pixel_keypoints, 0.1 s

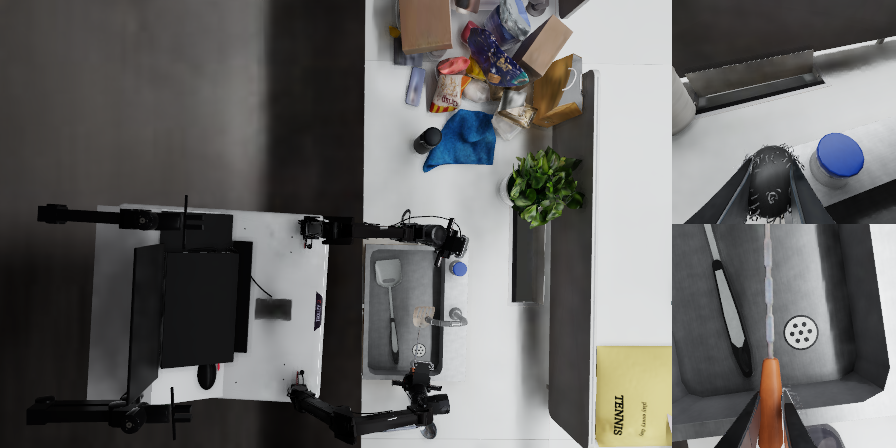R 272 517 1895, -1 -40 92, 98 16 8, 17. L 424 81 1838, 84 28 46, -32 95 2, 28. Camera 2000, 1 1 -100

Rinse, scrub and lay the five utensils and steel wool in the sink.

R581756497574718496579719496 L599543503624560505626552505
